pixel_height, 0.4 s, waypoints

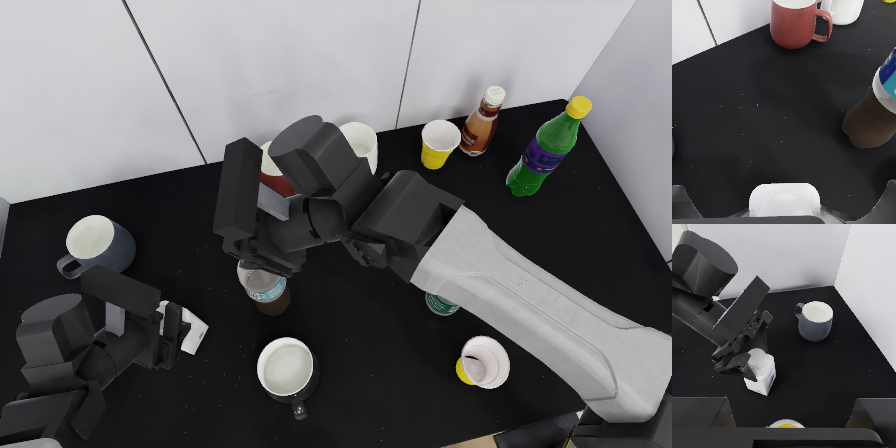R -110 508 199, -84 54 2, 2 0 100, 27. L -260 664 146, 27 65 70, 93 0 -37, 50. Camera 749, 0 90 43, 100 0 0

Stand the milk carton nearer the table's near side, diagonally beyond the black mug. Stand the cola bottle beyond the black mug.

R249259233497498499473 L171324080498501499459
